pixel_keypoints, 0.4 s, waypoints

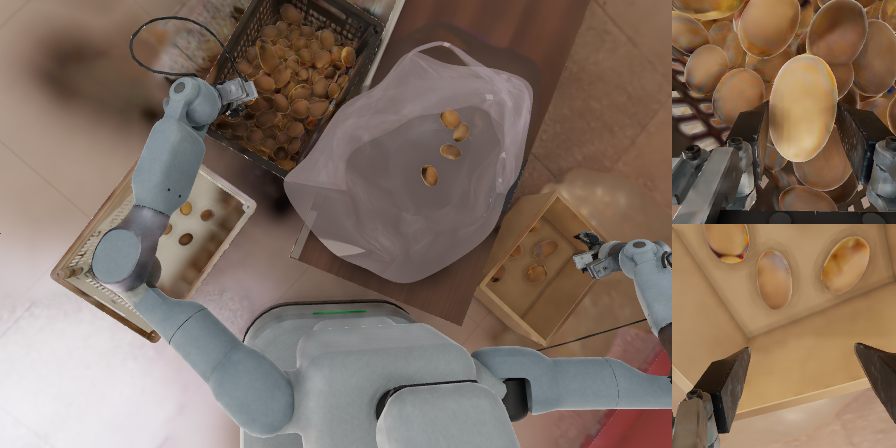R 758 71 1347, 5 -7 100, -44 -90 -4, 70. L -252 -340 1178, 14 -30 94, 34 91 24, 39. Camera 1468, 15 1 -99

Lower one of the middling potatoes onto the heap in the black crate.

R764542500749555500735513500 L389317513406320508404309516
